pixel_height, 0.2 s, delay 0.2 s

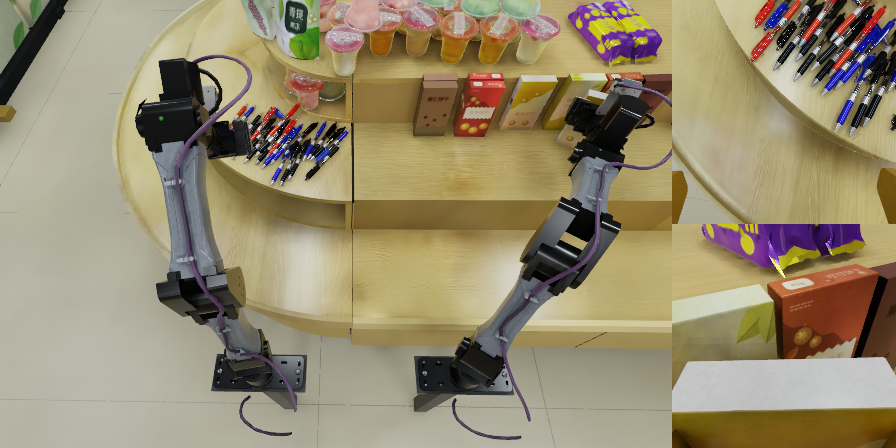R 598 667 696, 40 22 89, 91 1 -42, 75. L -251 593 530, -9 83 56, 99 0 15, 92. Camera 944, -2 86 51, 100 2 0

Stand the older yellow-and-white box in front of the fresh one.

R609104303500495500477 L215146352500500500501
